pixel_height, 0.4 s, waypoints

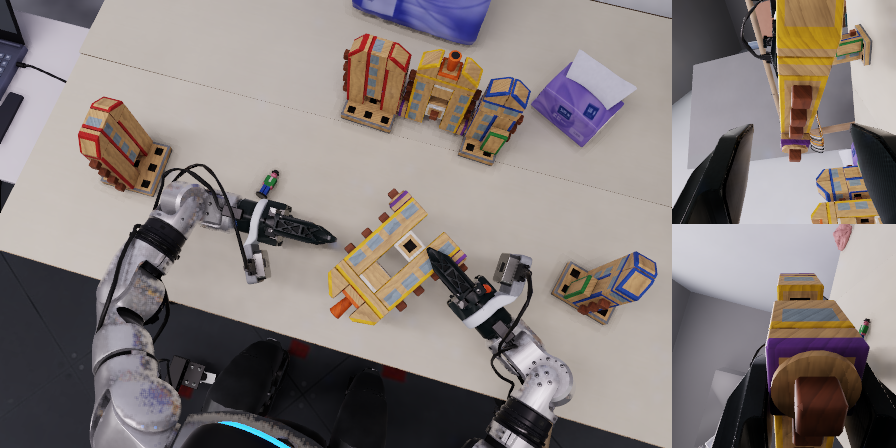R 134 695 164, -66 -9 75, 13 97 23, 31. L -14 706 193, 96 -7 -28, 13 97 21, 55. Camera 857, 0 96 29, 100 0 0

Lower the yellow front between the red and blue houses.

R433255162500500500469 L339231155502498500501
